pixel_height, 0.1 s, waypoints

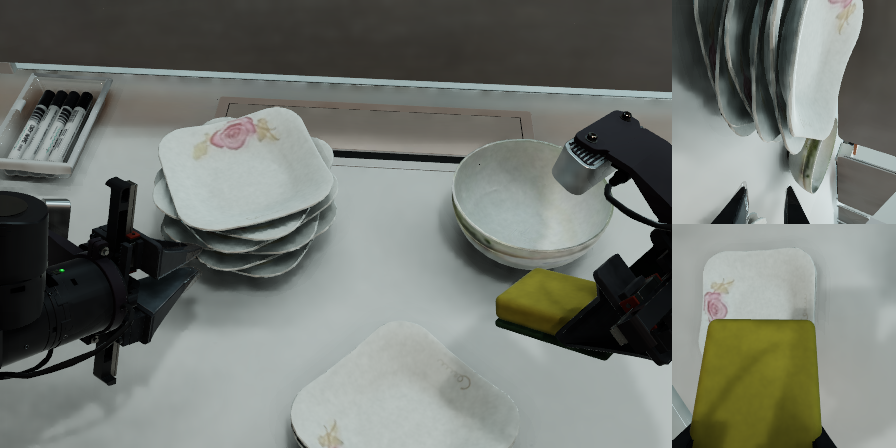R 168 399 286, -48 86 18, 68 23 69, 47. L -128 499 414, 57 45 69, 20 -89 41, 18. Camera 609, 0 74 68, 100 0 0

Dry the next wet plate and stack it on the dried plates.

R597317210500500500455 L181247111503487502499
